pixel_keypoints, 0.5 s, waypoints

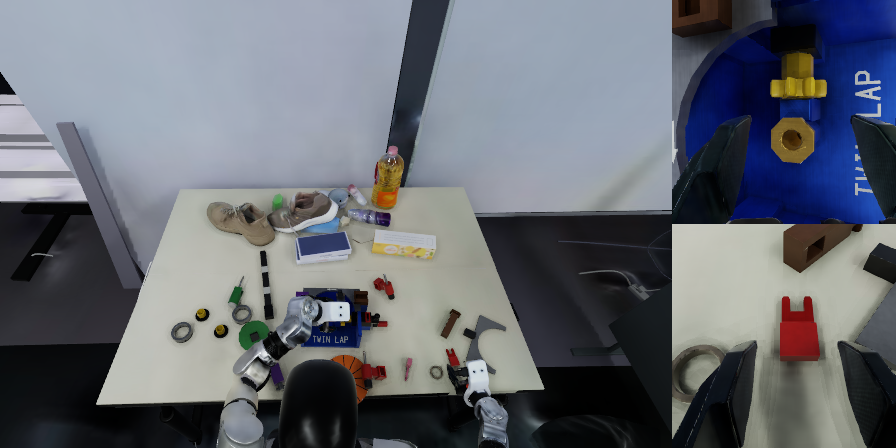R 336 395 954, -18 -34 92, 98 -11 15, 45. L -3 264 972, 49 33 81, -2 93 -37, 58. Camera 987, 3 -66 -75

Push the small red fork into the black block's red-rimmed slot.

R643763519608717521632711519 L476632500499663498499616502
